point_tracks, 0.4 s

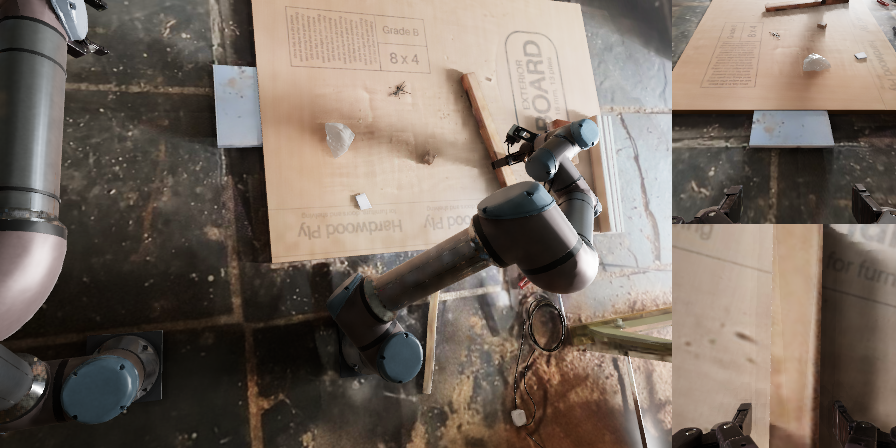R 540 -200 1327, -30 9 95, -90 31 -31, 68. L -441 -368 779, 36 8 93, 10 99 -12, 88. Camera 1122, 28 -14 -95
0: (530.0, 152.9, 1.213)
1: (512.6, 158.9, 1.340)
2: (491.7, 166.0, 1.313)
10: (39.5, -6.9, 0.668)
11: (105.4, 57.7, 0.772)
12: (104.0, 5.3, 0.786)

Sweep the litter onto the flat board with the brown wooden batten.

0: (529.8, 153.0, 1.213)
1: (507.7, 160.7, 1.334)
2: (496.5, 164.3, 1.319)
10: (39.5, -6.8, 0.668)
11: (105.4, 57.7, 0.772)
12: (104.0, 5.3, 0.786)
